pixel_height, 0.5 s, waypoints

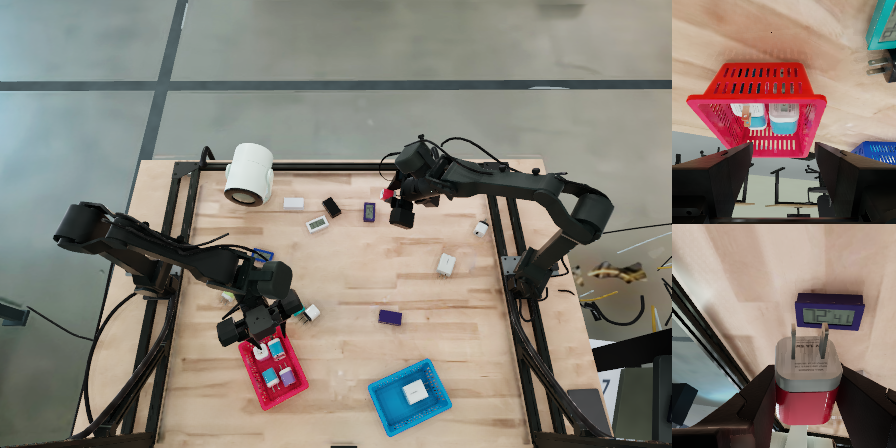R 142 926 519, -49 82 27, -19 21 -96, 28. L -145 938 150, 28 78 -56, 90 0 45, 53. Camera 1027, 0 91 43, 100 0 0

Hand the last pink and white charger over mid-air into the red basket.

R353245151513455523472 L271339089500500500501
